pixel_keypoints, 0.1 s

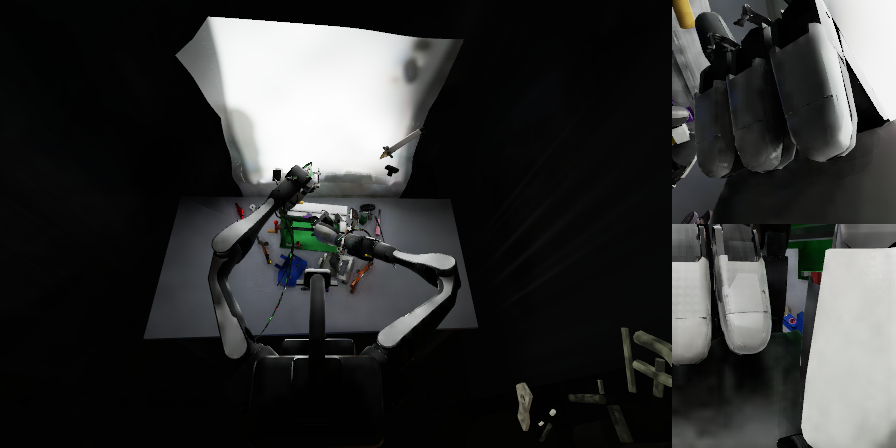R -17 -29 1351, 1 -28 96, 100 6 0, 22, tips 40 97 68, 43 49 73, 26 76 4, 40 74 -8, 53 73 -26. L -155 -91 1286, -18 80 57, 38 -47 79, 88, tips 31 -132 73, 32 -18 78, 20 -73 12, 33 -72 -2, 47 -71 -16. Camera 1301, 2 -51 -86

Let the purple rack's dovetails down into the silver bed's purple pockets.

R495498497493487499499487498m500500500 L462419500465453503449473496t500500500i500500500
